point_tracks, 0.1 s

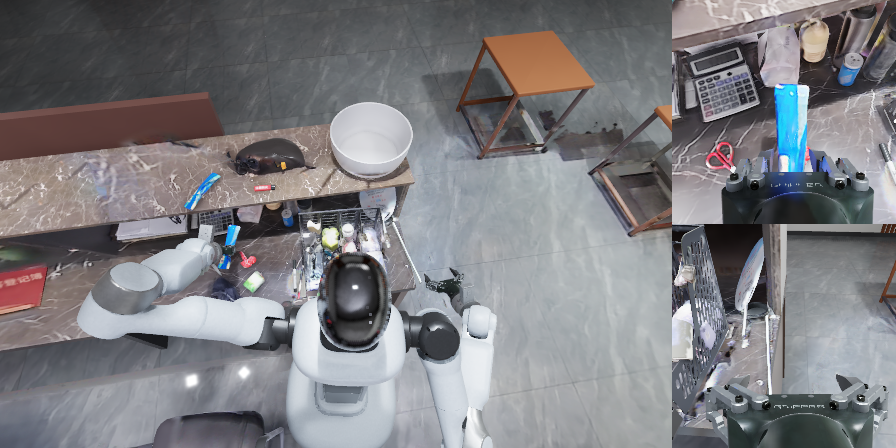R 394 182 1301, -17 -42 89, 98 -20 10, 102. L -405 87 1255, 1 -2 100, 99 11 -1, 43. Camera 1382, 0 -48 -88
0: (451.4, 288.8, 1.194)
1: (421.9, 273.9, 1.295)
2: (451.3, 267.4, 1.307)
10: (217.0, 250.2, 1.135)
11: (237.0, 248.1, 1.255)
12: (220.4, 246.3, 1.255)

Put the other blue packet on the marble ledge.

10: (199.8, 249.0, 1.079)
11: (217.2, 245.6, 1.198)
12: (211.8, 244.5, 1.199)
